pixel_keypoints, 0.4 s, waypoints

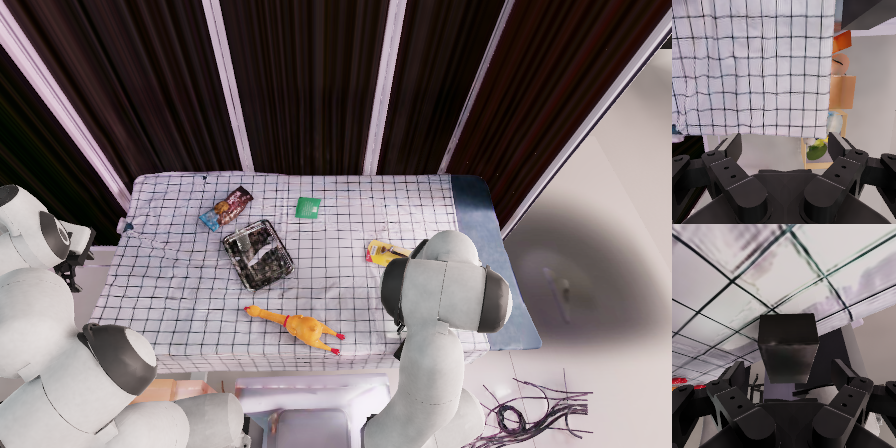R 234 364 1206, -45 84 31, 78 54 -32, 85. L -659 129 1021, -4 56 83, 0 83 -56, 85. Camera 1237, 3 -55 -84

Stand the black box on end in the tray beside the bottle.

R596631500562661499589690501 L225539500243601500257547500
